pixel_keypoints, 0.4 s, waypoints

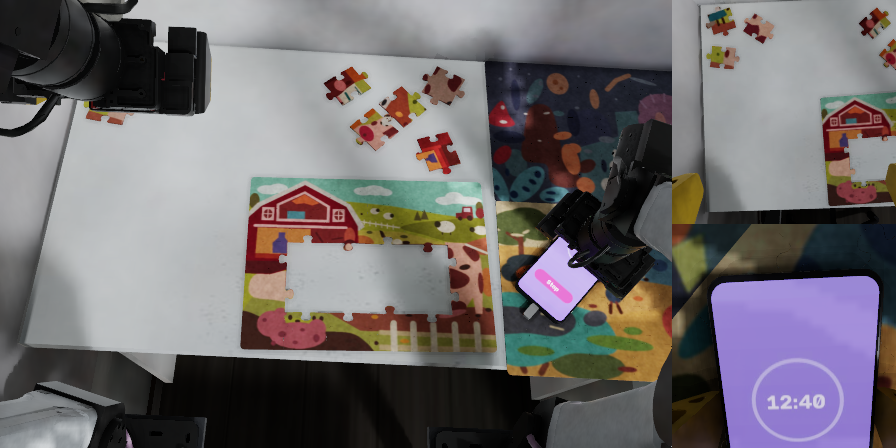R 317 36 775, 13 22 97, 71 66 -25, 74. L -174 -119 496, -2 -7 100, 100 4 3, 94. Camera 730, 5 -38 -92

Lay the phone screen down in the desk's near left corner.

R793527436725485437768559466 L218297555368288509247327561
